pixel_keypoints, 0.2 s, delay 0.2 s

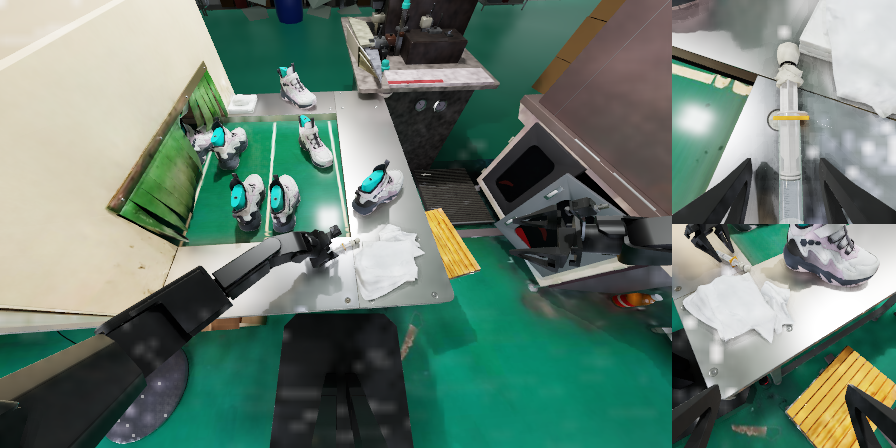R 435 29 449, -67 0 74, 48 -76 43, 92. L -13 87 639, 58 16 80, 40 79 -46, 49. Base. Camera 616, 0 -49 -87

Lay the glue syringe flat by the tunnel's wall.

R767523500679549496682490503 L473535509501554504492525511 B500500500
